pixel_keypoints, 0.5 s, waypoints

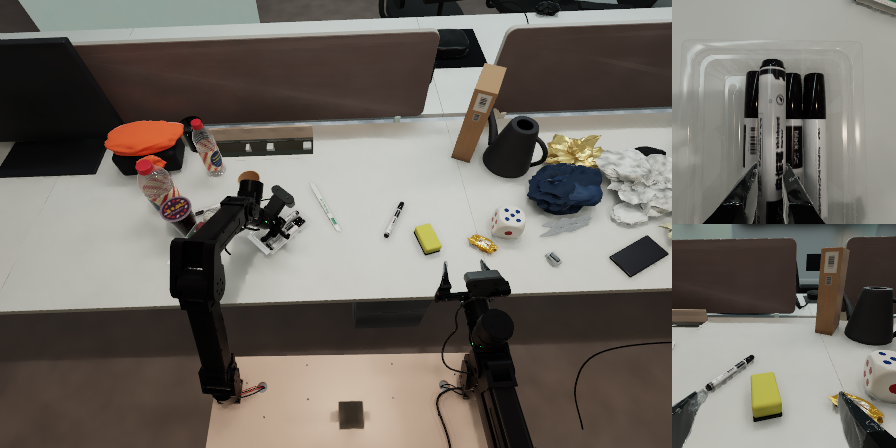R 312 103 886, -7 -84 54, 100 -8 2, 88. L -170 4 1116, 36 17 92, 72 57 -39, 16. Camera 969, -2 -54 -84

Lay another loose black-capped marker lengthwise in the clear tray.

R640634500 L424492502450510499439496505
